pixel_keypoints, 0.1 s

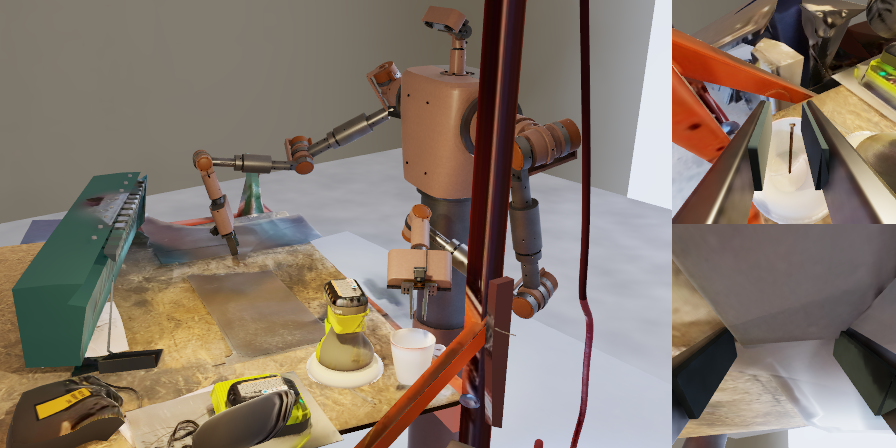R -325 74 2325, 27 89 36, -11 -35 93, 66. L 180 194 1590, -9 76 -65, -99 -4 10, 19. Camera 888, 0 -94 -34

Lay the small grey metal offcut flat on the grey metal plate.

R389474486401529496401521479 L583567500572631500593632500
